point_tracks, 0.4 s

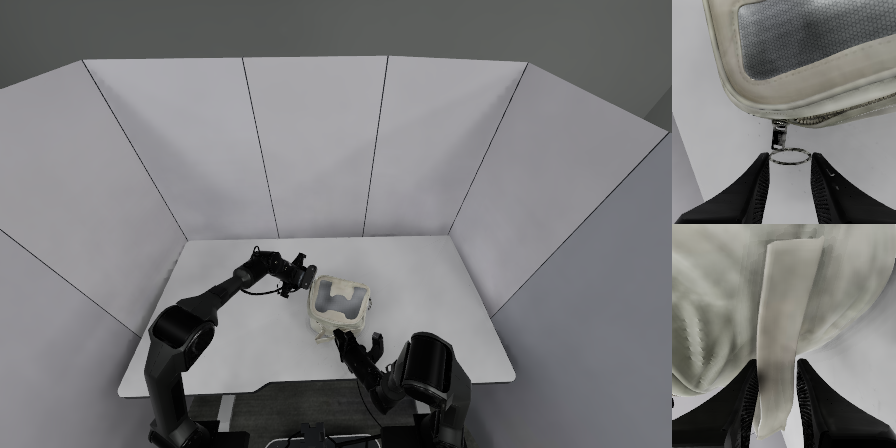R 8 344 815, -51 -30 81, 9 91 40, 24. L -106 190 896, 37 41 84, -37 89 -27, 28. Camera 904, 1 -70 -71
0: (361.5, 365.0, 0.718)
1: (338.0, 330.9, 0.806)
2: (339.2, 341.7, 0.824)
10: (285.8, 271.2, 0.796)
11: (301.5, 287.1, 0.890)
12: (307.3, 273.7, 0.903)

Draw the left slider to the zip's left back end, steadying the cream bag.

0: (361.6, 364.9, 0.718)
1: (338.1, 331.2, 0.807)
2: (339.3, 341.3, 0.823)
10: (293.2, 267.8, 0.806)
11: (308.2, 280.2, 0.906)
12: (313.4, 270.6, 0.913)
